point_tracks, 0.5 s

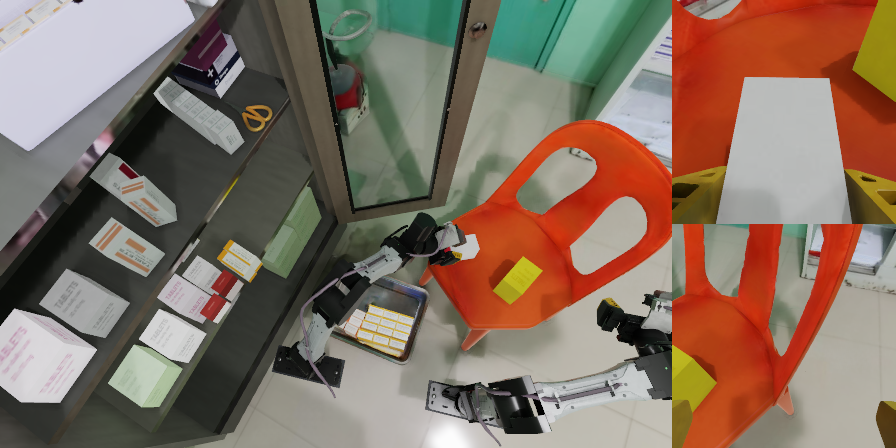R 657 184 881, 28 -53 80, 96 16 -23, 94. L 362 66 1213, 90 5 42, 14 90 -41, 51. Camera 1257, -11 -39 -91
0: (654.8, 350.7, 0.785)
1: (606.6, 302.3, 0.894)
2: (665.3, 313.4, 0.868)
10: (423.5, 244.8, 1.162)
11: (458.8, 256.9, 1.199)
12: (452.7, 235.3, 1.228)

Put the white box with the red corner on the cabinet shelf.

0: (654.8, 350.7, 0.785)
1: (606.6, 302.3, 0.894)
2: (665.4, 313.3, 0.867)
10: (423.0, 245.5, 1.164)
11: (457.2, 255.0, 1.205)
12: (452.7, 239.2, 1.227)
